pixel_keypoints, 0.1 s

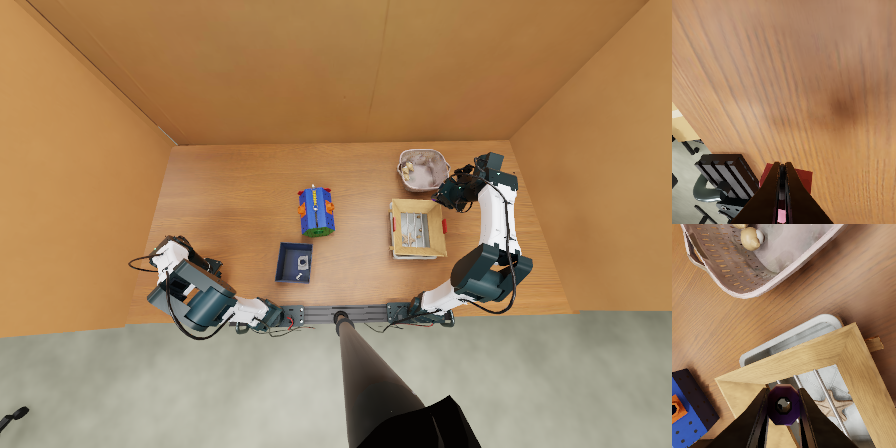R 350 -92 803, -30 0 95, 76 60 24, 19. L -418 213 814, 10 62 78, 31 -76 57, 4. Camera 896, 0 -35 -94

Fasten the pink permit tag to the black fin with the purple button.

R623448435589447437592452436 L361565518386586507383591515
